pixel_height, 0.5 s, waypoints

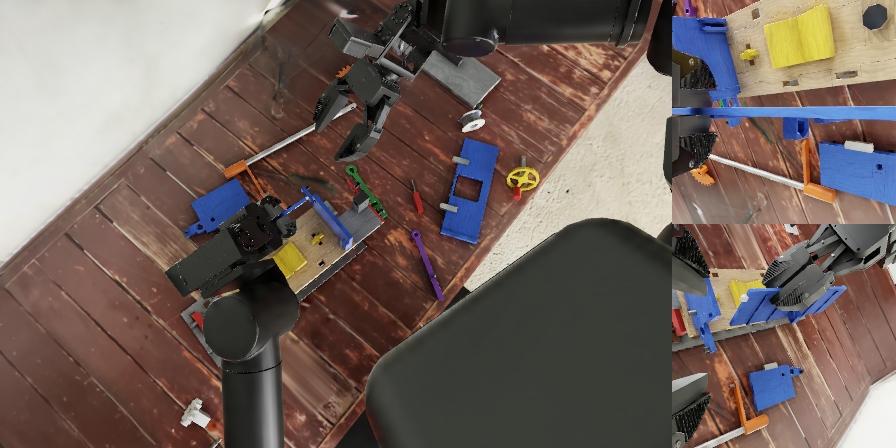R -18 726 351, -59 63 -50, -44 26 86, 69. L -98 757 228, 22 85 48, -56 -29 77, 6. Camera 953, 0 96 27, 100 0 0

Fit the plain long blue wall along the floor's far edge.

R360128223517499504501 L284213189477495478494
